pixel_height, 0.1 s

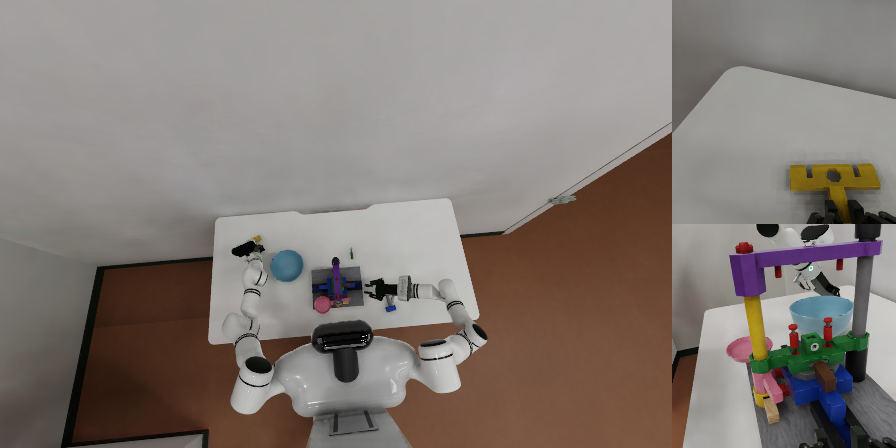R 126 1303 201, -87 48 10, 14 5 99, 24. L -404 1374 410, -28 76 59, 90 0 43, 13. Camera 1396, -1 93 36, 100 1 0

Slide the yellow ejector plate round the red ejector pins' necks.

R368289093500500500501 L253246048499502500487
